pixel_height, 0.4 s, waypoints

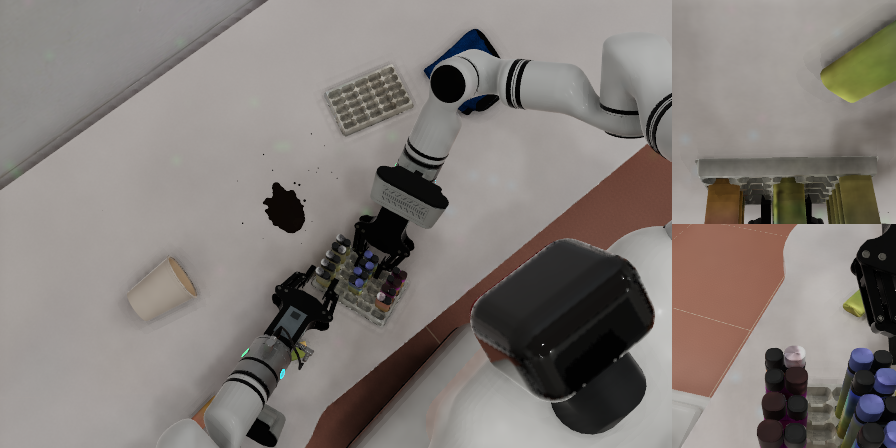R 51 1183 251, -33 76 -56, -86 0 51, 26. L -23 1143 217, 42 53 74, -86 -2 50, 30. Camera 1203, 0 97 26, 100 0 0

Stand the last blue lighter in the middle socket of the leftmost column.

R370263018501500500501 L305298083502507510500
